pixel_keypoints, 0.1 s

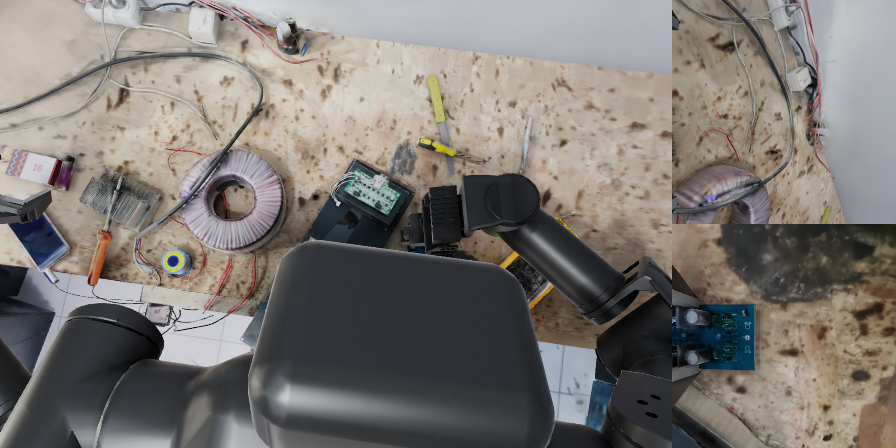R 174 27 911, 0 18 98, -100 5 -1, 43. L -481 -86 708, 50 -52 69, 79 61 -12, 107. Camera 922, 0 -18 -98

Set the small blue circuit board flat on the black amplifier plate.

R597506495590521496580521496
